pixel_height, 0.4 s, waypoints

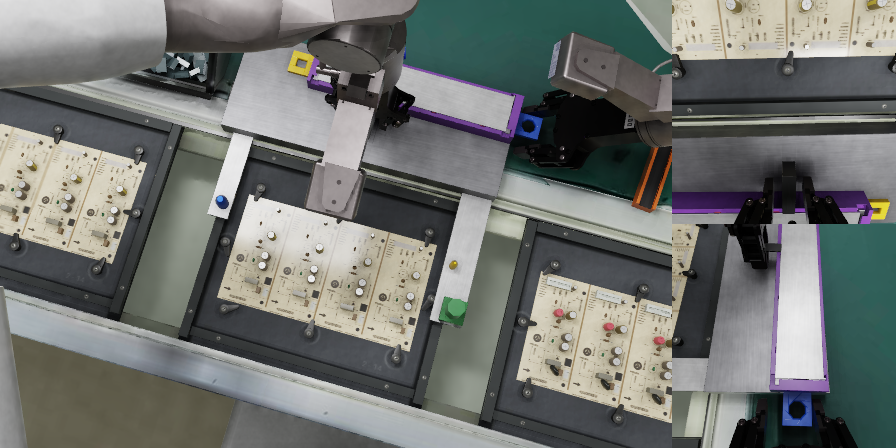R 201 825 287, -63 76 16, 26 1 97, 41. L 21 810 301, 1 100 4, -97 0 26, 26. Camera 854, -2 98 22, 100 2 0

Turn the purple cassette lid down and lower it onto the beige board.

R543118061500502499508 L367119072496496499501
